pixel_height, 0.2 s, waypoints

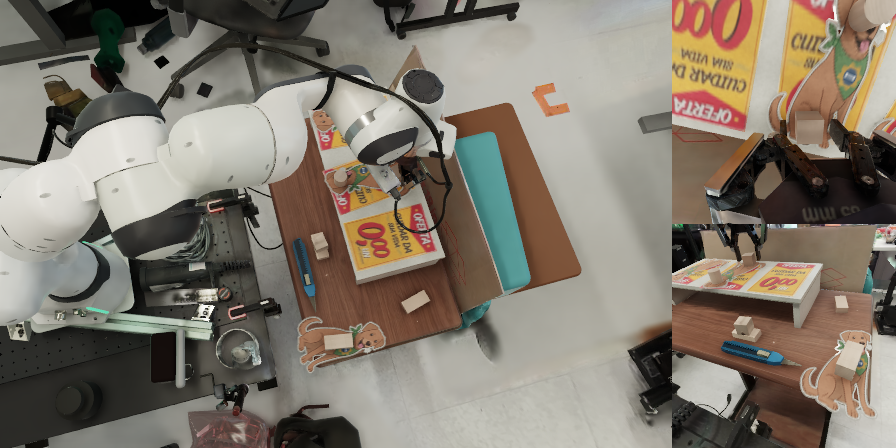R 147 1053 459, 0 100 -1, -50 0 87, 56. Camera 1159, 1 95 30, 100 -1 0

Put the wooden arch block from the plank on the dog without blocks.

R398169136501502500501
